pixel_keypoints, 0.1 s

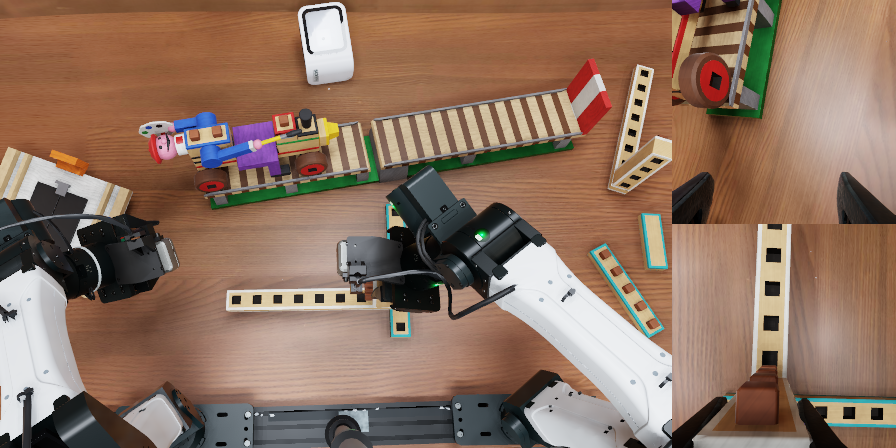R 59 80 762, -45 30 84, -1 -95 33, 31. L -253 30 790, 49 -23 84, 30 95 8, 57. Camera 910, 1 -31 -95

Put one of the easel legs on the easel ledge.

R633552450567591458566568444 L243564495327566497308484495
